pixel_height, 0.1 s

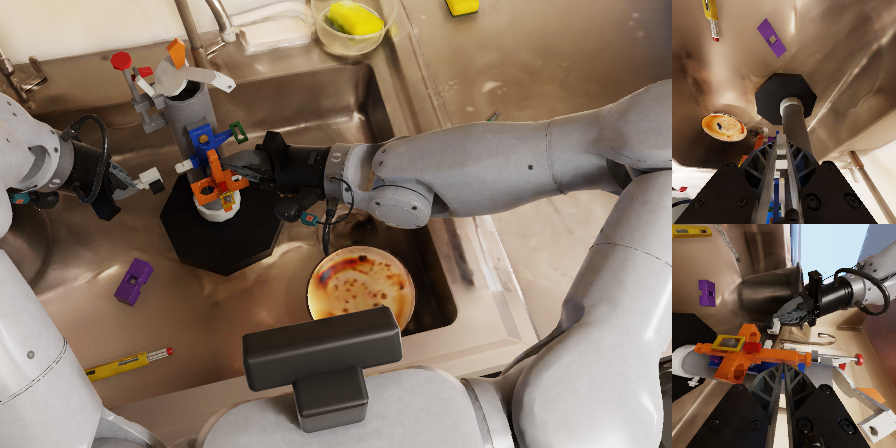R -146 814 490, -94 21 26, -21 -98 5, 0. L -281 859 482, 40 88 26, -52 -1 85, 10. Camera 1115, 0 90 44, 100 0 0

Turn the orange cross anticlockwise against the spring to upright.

R225163302499500499500 L139182257500503500490
